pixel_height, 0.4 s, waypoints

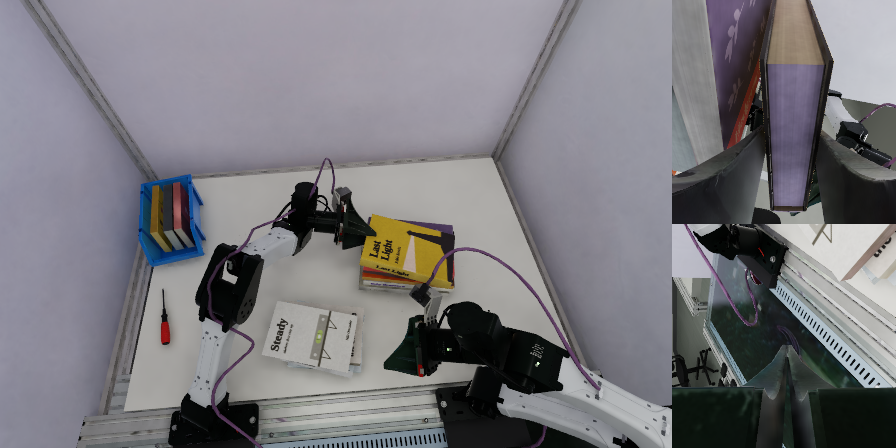R 86 749 168, -85 48 19, 52 77 38, 0. L 68 809 486, 99 12 -5, 13 -99 12, 32. Camera 976, -2 84 54, 100 2 0

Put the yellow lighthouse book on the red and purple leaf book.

R390361227 L374223188516485496468
